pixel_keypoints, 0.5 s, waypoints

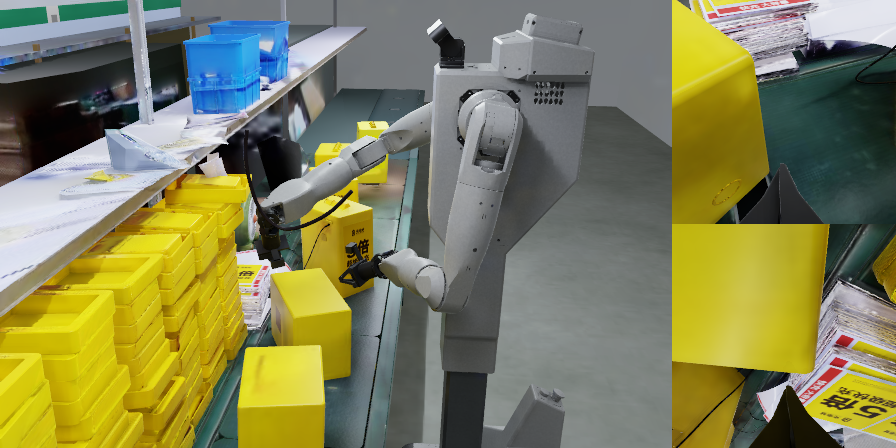R -198 132 2220, 7 76 65, -96 22 -16, 0. L 21 187 2296, -77 31 56, 48 -30 82, 0. Base. Camera 1153, 0 -94 -34

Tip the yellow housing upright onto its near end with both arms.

R426540501437578501431581502 L524571494498584495495587495 B500500499
